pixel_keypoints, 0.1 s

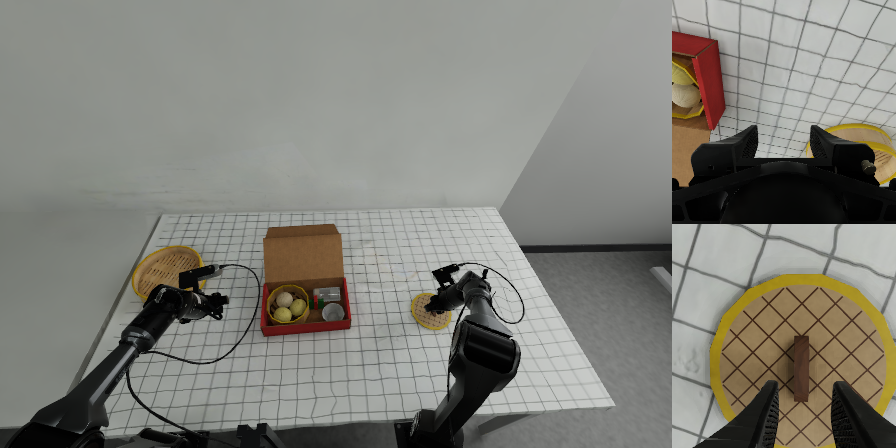R 319 259 936, -13 47 87, 93 -26 27, 27. L -347 231 800, -6 35 93, -96 23 -15, 54. Camera 910, 2 -68 -73

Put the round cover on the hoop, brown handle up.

R618607500593626499607617501 L324650465329652471362640475
